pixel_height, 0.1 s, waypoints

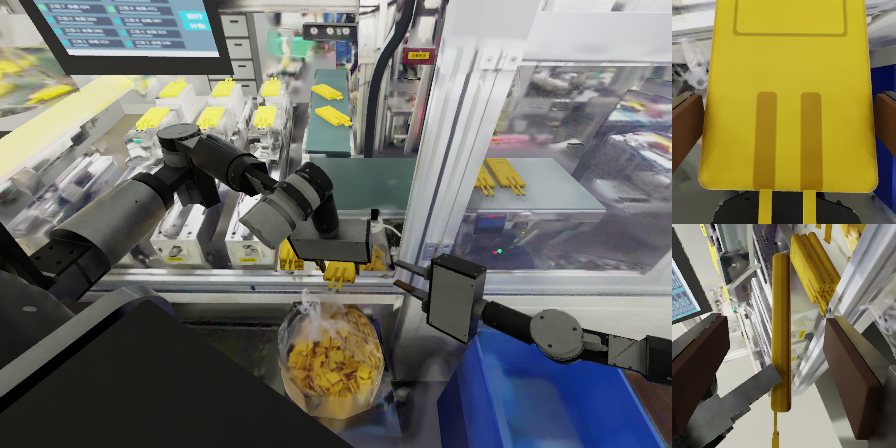R 141 532 430, -68 29 68, 4 93 -35, 40. L 13 530 444, 14 95 27, 98 -10 -16, 68. Base. Head 32 42. Camera 729, 1 67 74, 100 -1 0

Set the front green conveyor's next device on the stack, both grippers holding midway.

R408277203500500499499 L331264189504495502487 B500500500 E500499
